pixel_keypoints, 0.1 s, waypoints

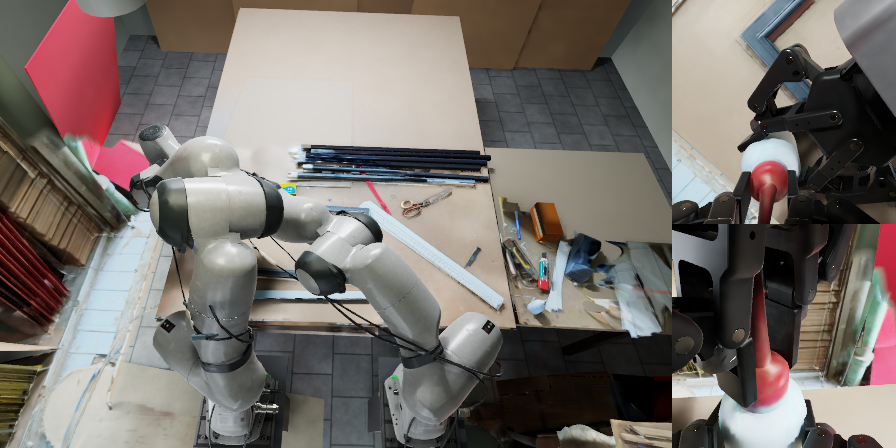R -478 -23 1282, -90 8 43, 16 -85 49, 53. L -471 -51 1231, -4 51 86, 68 64 -35, 30. Camera 1169, 3 -50 -87

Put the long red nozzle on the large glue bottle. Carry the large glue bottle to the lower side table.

R390486503361498511364485496 L346445501360479505357474496
